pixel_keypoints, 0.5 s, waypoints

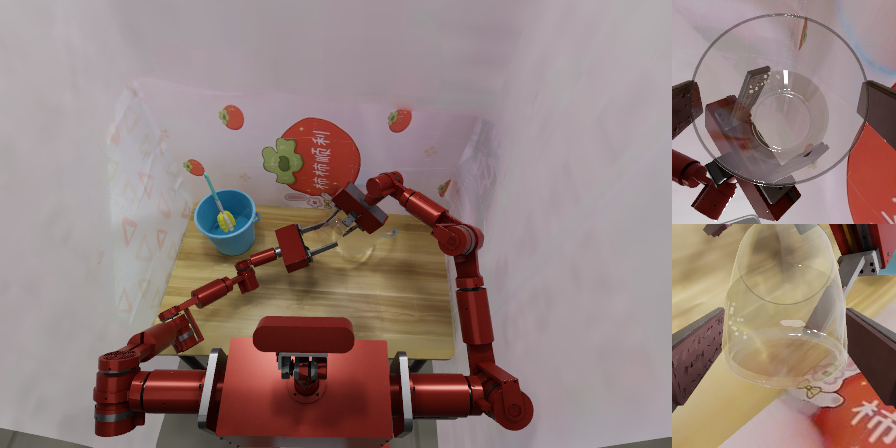R 6 6 1293, -51 41 76, -74 -65 -14, 66. L -23 34 1307, 94 -33 10, -31 -67 68, 94. Camera 1264, 2 -56 -83

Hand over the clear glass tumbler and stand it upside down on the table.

R522478499506508497496495501 L439543496
